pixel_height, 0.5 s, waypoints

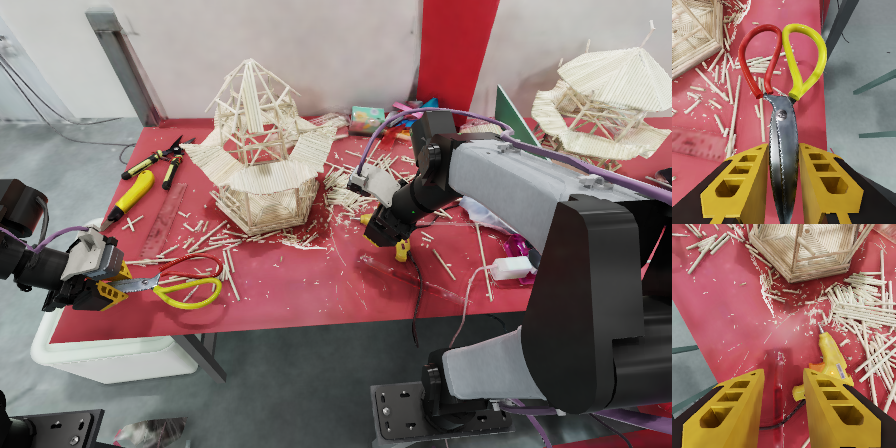R 87 479 375, -44 87 23, 43 -2 90, 34. L -340 523 266, 63 77 12, 15 4 -99, 25. Camera 589, 3 79 62, 100 -4 0

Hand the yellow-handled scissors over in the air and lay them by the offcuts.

R408213088489520486492 L072311051495499501475
